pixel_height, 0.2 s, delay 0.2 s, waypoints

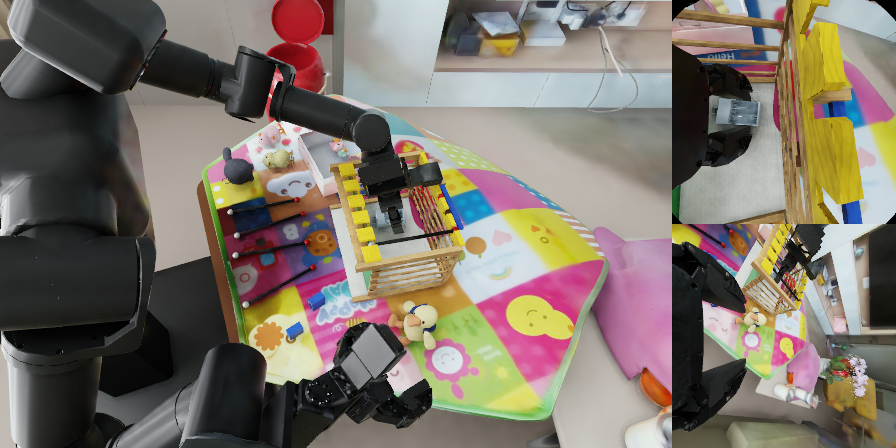R 123 676 194, 66 60 46, 58 -1 -81, 82. L 163 894 626, 25 95 17, 14 13 -98, 49. Camera 915, 0 83 56, 100 0 0

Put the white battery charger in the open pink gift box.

L398209061500501489458
